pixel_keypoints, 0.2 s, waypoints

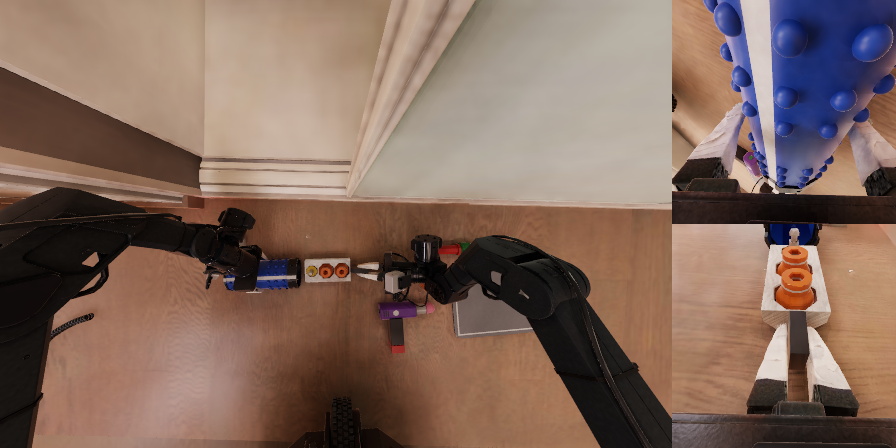R 76 131 575, -96 1 27, -3 -100 -5, 13. L -203 138 561, 21 45 87, -4 -88 47, 76. Camera 605, 0 3 -100

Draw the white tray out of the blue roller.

R572569495528573491528562492 L402554499430558483427588517
